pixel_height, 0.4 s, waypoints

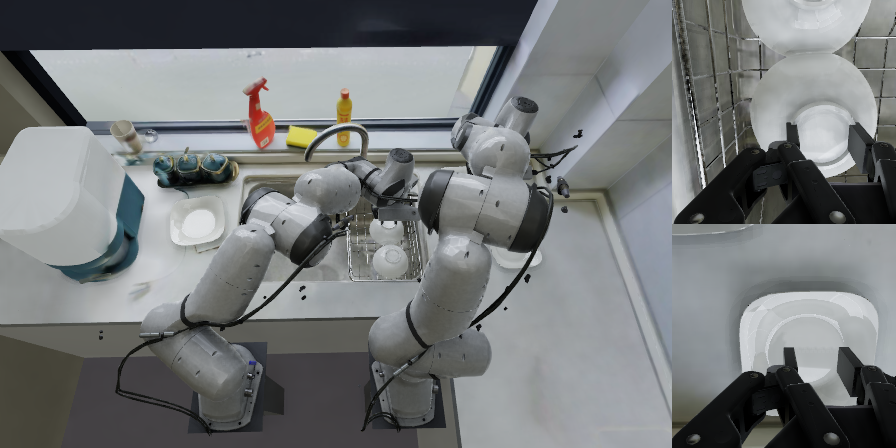R 473 1059 704, 1 100 0, -100 1 -2, 39. L 197 1240 650, 1 99 -10, -100 1 0, 45. Camera 1421, 1 89 46, 100 -1 0

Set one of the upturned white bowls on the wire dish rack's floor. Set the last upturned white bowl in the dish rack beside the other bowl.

R479182362 L389221164503498501460
